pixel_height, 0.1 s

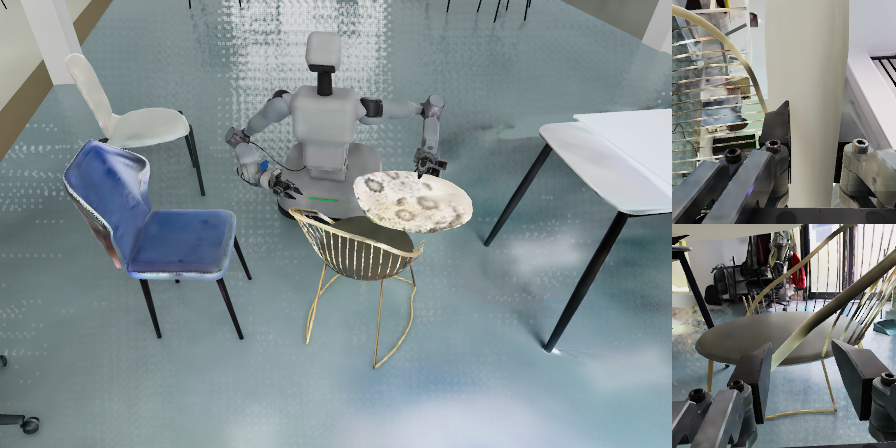R -148 1184 1604, 74 -4 -67, -67 1 -74, 41. L 341 1027 1504, -31 -19 -93, 7 -98 18, 17. Camera 1707, 1 64 77, 100 -2 0

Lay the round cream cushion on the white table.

R299196522509499499499 L426175711499484500483
